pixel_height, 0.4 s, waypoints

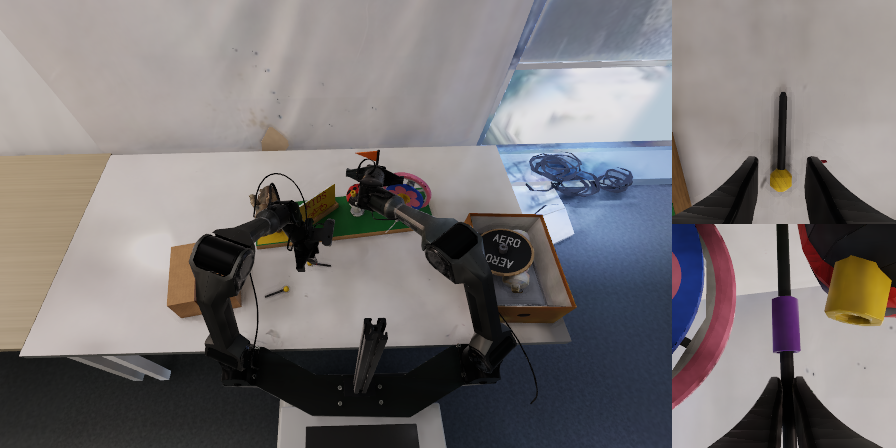R 112 791 715, 18 51 84, -98 1 20, 7. L -76 906 484, 27 96 -4, -12 0 -99, 28. Camera 966, -1 84 55, 100 1 0

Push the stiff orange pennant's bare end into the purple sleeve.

R377171171500499501493 L314256059500500500499
